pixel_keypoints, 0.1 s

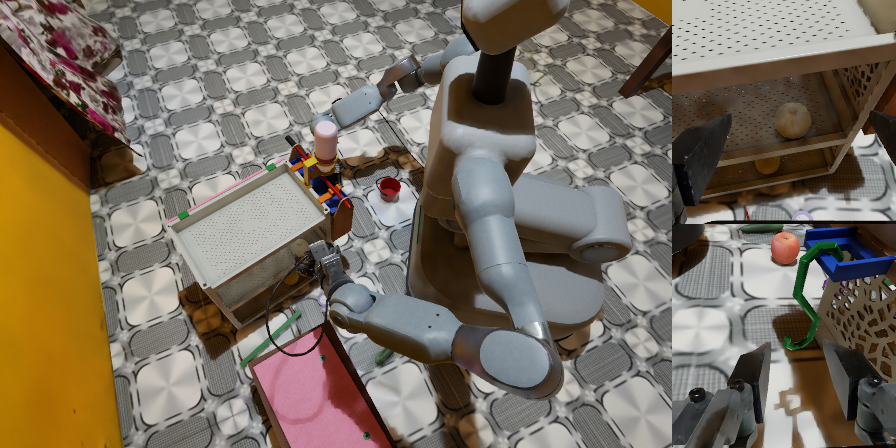R -4 -78 1427, 16 99 0, -95 15 -29, 36. L -73 71 1077, -37 -36 86, 89 -39 22, 87. Camera 1366, 0 -50 -87

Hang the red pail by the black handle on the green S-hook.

R494421500507465501490469499 L489566500492525501456549499
